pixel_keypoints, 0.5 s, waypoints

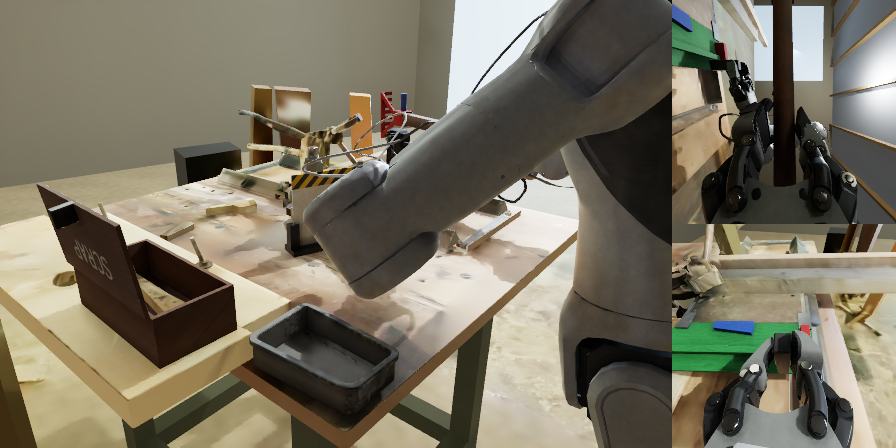R 294 -134 1211, -74 1 68, 65 -28 71, 20. L 232 -182 982, 23 -36 90, -2 -93 -37, 26. Camera 427, 0 -93 -37

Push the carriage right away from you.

R598394593557402593561400581 L616383500617355505616370495
